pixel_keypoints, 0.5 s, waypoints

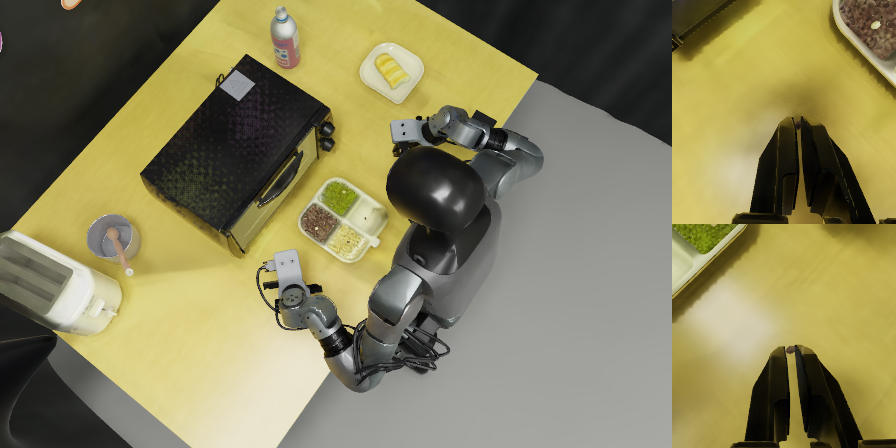R 143 -169 1278, -59 29 76, -10 -95 29, 5. L -97 106 1202, -11 -36 93, 98 -19 4, 4. Camera 1232, 0 -29 -96

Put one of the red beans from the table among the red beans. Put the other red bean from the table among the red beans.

R592363494557402495556392494 L465591508468552507460553507
